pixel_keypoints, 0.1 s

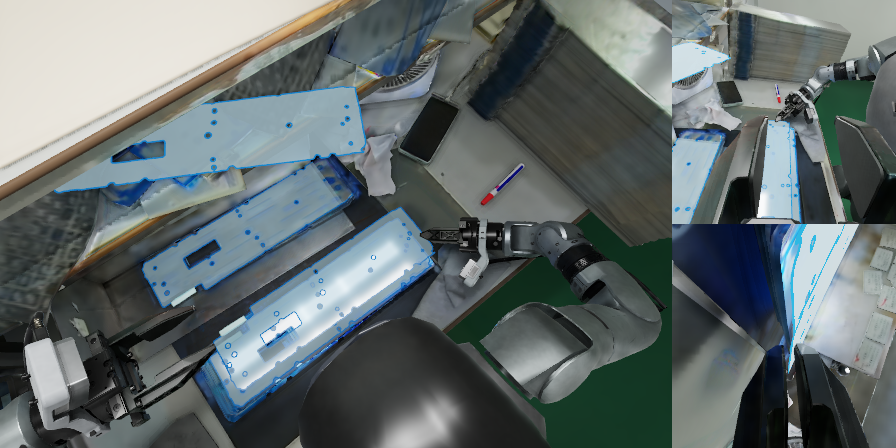R 170 19 703, -90 -2 43, -42 -13 -90, 4. L -134 104 354, 84 -47 29, 55 74 -39, 38. Camera 718, 0 -33 -94

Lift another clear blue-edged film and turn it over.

R660517501593514498591513506 L228779500373707497347623502
